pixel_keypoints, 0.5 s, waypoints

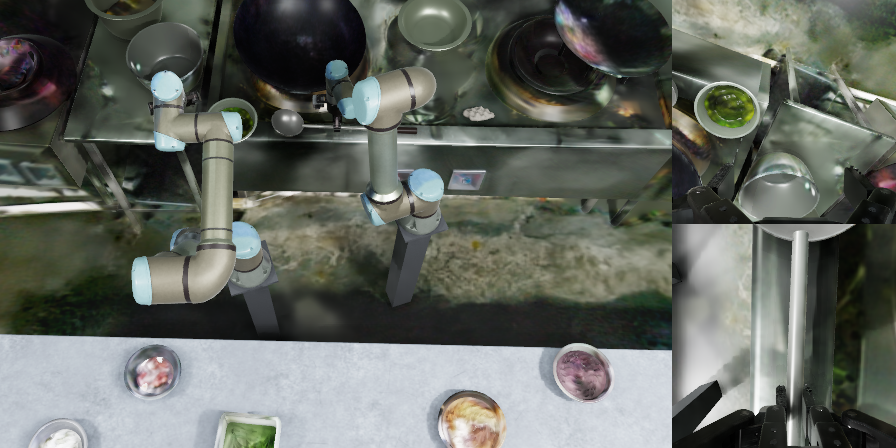R 5 -365 2327, 0 47 88, 0 -88 47, 15. L -477 -348 1848, -18 -1 98, -94 29 -17, 88. Camera 1920, 0 -46 -89

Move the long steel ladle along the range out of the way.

R501292451501328454501322452 L338316500323335500360319500
